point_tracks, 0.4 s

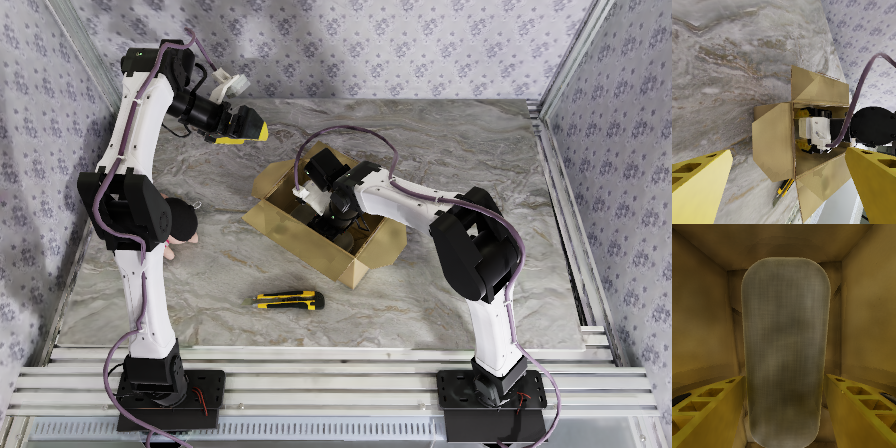R -18 14 991, -25 35 90, 62 -66 43, 63. L -170 -172 899, 73 30 61, 62 7 -78, 92. Camera 923, 0 -51 -86
0: (342.2, 209.9, 0.882)
1: (315.5, 243.1, 0.973)
2: (339.3, 218.0, 1.008)
10: (194.6, 110.0, 0.825)
11: (264.4, 135.1, 0.855)
12: (237.5, 139.5, 0.943)

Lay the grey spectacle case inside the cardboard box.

0: (342.2, 219.0, 0.895)
1: (317.9, 255.4, 0.984)
2: (344.1, 225.2, 1.023)
